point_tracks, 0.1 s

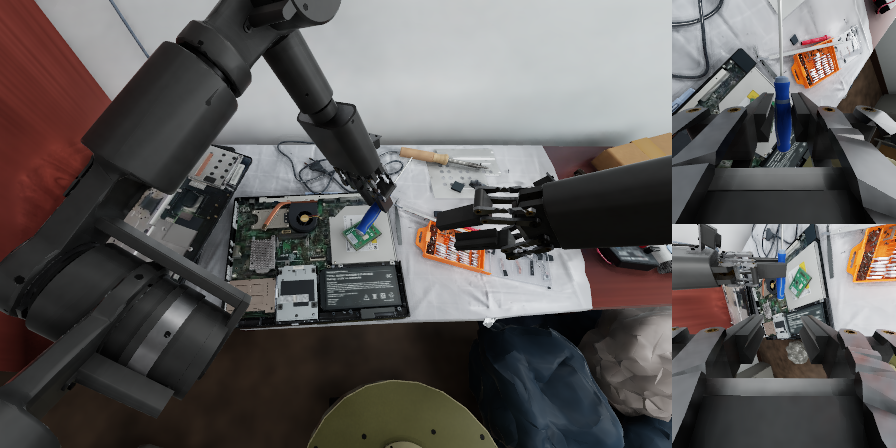R 161 10 389, -70 15 70, 65 54 54, 40. L 75 -43 520, 45 49 74, 66 37 -65, 18. Camera 555, 2 -48 -88
0: (568.8, 216.2, 0.305)
1: (445.9, 218.9, 0.373)
2: (465.3, 242.4, 0.405)
10: (350.3, 155.3, 0.431)
11: (386.3, 203.6, 0.508)
12: (370.0, 196.8, 0.533)

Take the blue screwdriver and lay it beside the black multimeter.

0: (568.8, 216.3, 0.305)
1: (445.7, 218.5, 0.372)
2: (465.5, 242.7, 0.406)
10: (364.9, 155.8, 0.407)
11: (403.7, 204.3, 0.481)
12: (393.6, 202.8, 0.495)
